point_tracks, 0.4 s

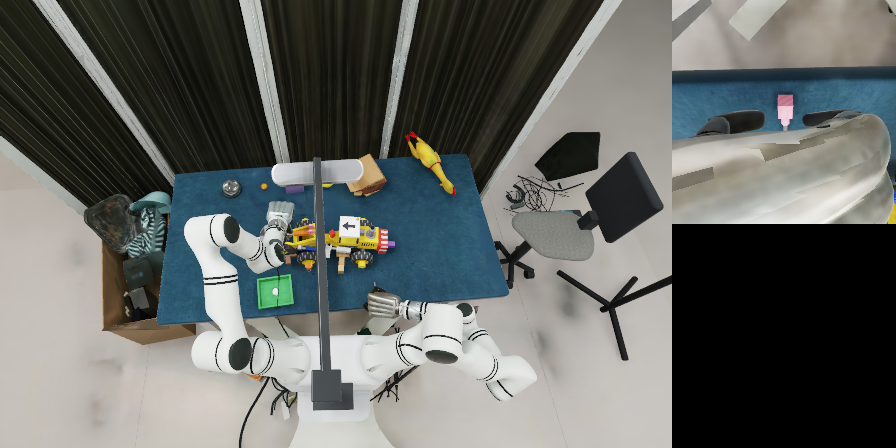R 143 258 1343, -2 7 100, -100 6 -2, 35, tips -7 88 126, -20 119 149, -18 82 83, -33 77 73, -53 77 67. L -153 9 1332, 24 46 85, -7 -87 49, 20, tips -5 95 134, 14 113 158, 19 77 104, 39 77 99, 54 76 80. Camera 1356, 0 -45 -89
0: (383.2, 304.7, 1.224)
1: (386.5, 299.6, 1.344)
2: (370.3, 300.6, 1.343)
3: (-0.007, 0.088, 0.126)
4: (-0.020, 0.119, 0.149)
5: (-0.018, 0.082, 0.083)
6: (-0.033, 0.077, 0.073)
7: (-0.053, 0.077, 0.067)
10: (277.2, 209.0, 1.230)
11: (290.3, 221.5, 1.342)
12: (290.5, 231.9, 1.322)
13: (-0.005, 0.095, 0.134)
14: (0.014, 0.113, 0.158)
15: (0.019, 0.077, 0.104)
16: (0.039, 0.077, 0.099)
17: (0.054, 0.076, 0.080)

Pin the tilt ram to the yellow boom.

0: (383.3, 304.6, 1.224)
1: (386.5, 299.6, 1.344)
2: (370.3, 300.6, 1.343)
3: (-0.007, 0.089, 0.125)
4: (-0.020, 0.118, 0.149)
10: (285.6, 212.2, 1.240)
11: (296.1, 224.0, 1.355)
12: (296.5, 236.7, 1.330)
